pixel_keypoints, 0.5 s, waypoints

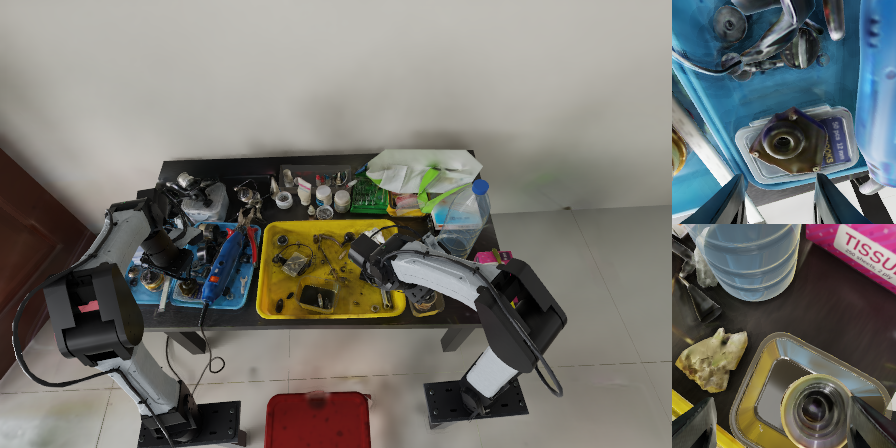R 202 123 898, 53 11 84, 59 66 -47, 65. L -381 123 931, 3 58 81, 93 28 -23, 35. Camera 925, -3 -55 -84

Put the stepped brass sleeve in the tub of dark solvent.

R535562496532548502562566518 L302522474334563482317554480
